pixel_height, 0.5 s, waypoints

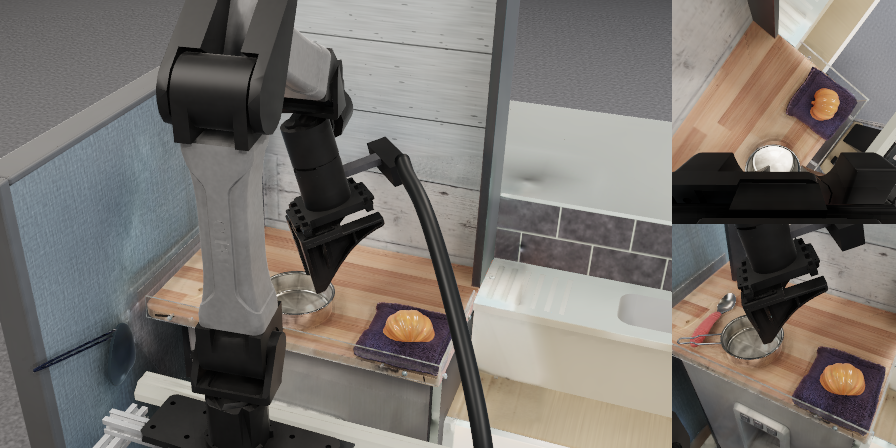R -27 584 920, 26 97 -1, 26 -8 -96, 47. Camera 647, 0 49 87, 100 0 0

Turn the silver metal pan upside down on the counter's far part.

R312274057511510484485
